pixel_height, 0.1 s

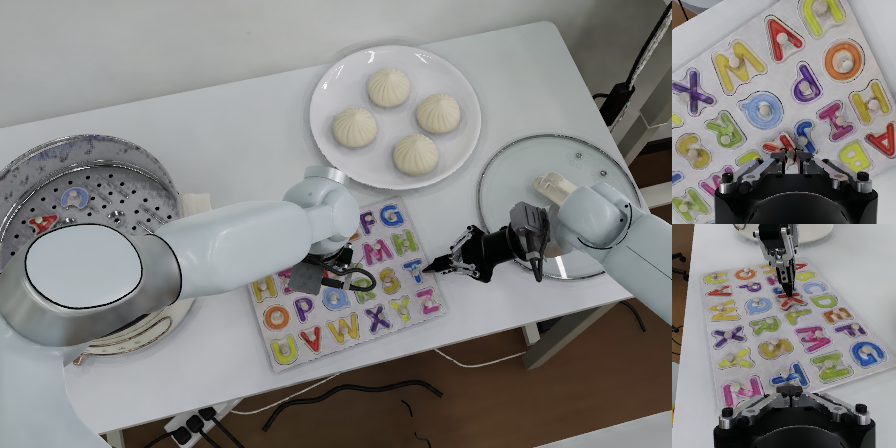R 152 1057 399, -72 70 -1, -2 -1 100, 0. L -21 1047 405, 0 99 17, -98 -3 20, 9. Camera 1071, 0 91 42, 100 0 0

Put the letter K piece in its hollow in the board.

R427272011500500499500 L323265023501499500491
